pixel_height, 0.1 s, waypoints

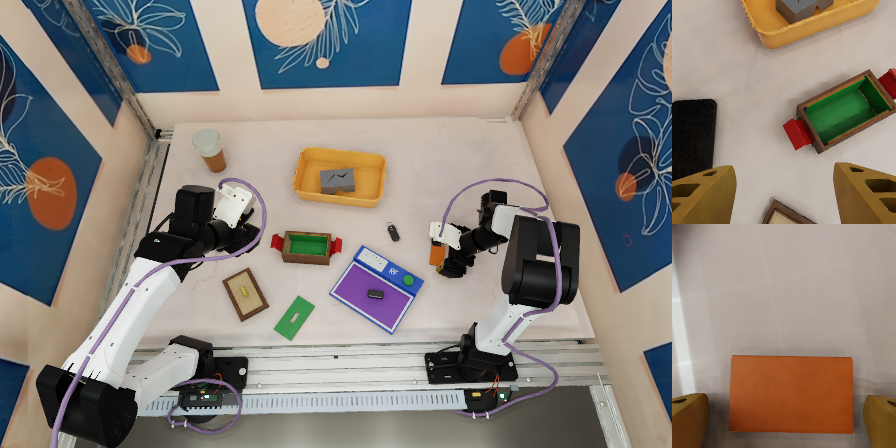R 264 947 458, -49 87 11, 22 0 97, 77. L -213 761 441, 36 71 60, 86 0 -52, 51. Camera 961, -2 86 51, 100 2 0

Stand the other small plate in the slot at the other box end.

R443254014500500499501 L246227199499501499501
